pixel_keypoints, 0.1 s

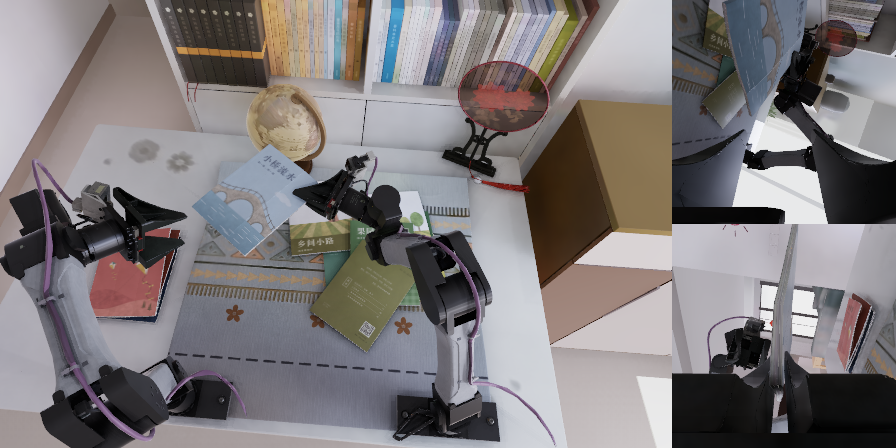R -78 -68 895, -88 -46 7, -13 38 91, 7. L -289 8 749, 63 -35 69, 29 -72 -63, 63. Camera 966, 2 -50 -87

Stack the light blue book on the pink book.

R513491500465449504464456496 L281551520346483511345534517
